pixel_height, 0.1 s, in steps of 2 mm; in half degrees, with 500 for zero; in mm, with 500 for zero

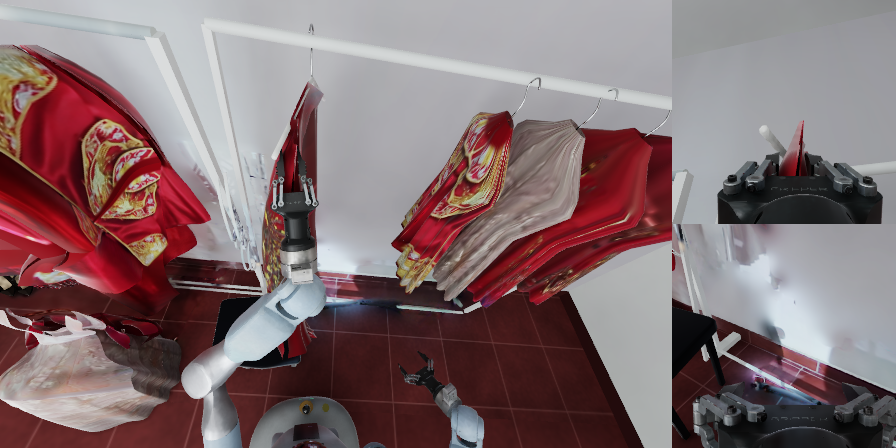R 442 1183 126, -38 57 72, 88 -1 47, 104. L -53 325 381, -14 -69 71, 98 0 19, 28. Camera 1922, 9 83 56, 99 -11 0

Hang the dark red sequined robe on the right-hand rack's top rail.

L290156795500500500472
